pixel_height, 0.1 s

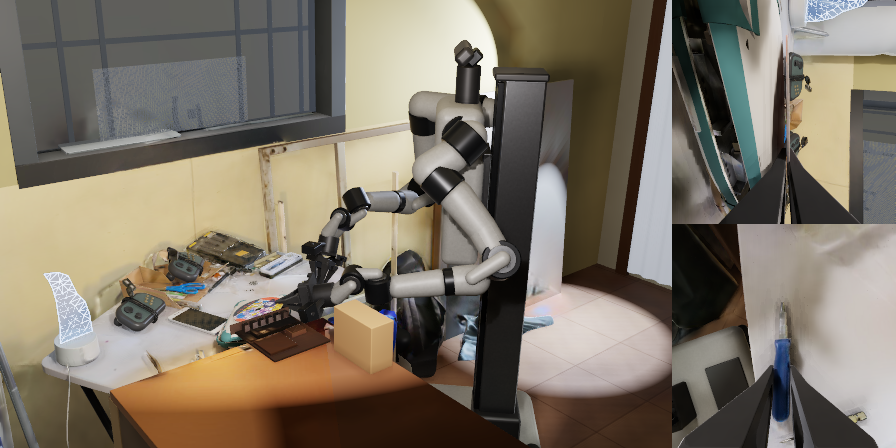R -45 832 1799, -21 88 -42, -89 1 46, 14. L -132 770 1572, -96 23 17, -23 -97 3, 1. Camera 856, 0 34 94, 100 0 0

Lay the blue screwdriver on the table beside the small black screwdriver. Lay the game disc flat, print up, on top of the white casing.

R317285024500501502486 L280302086500501501499
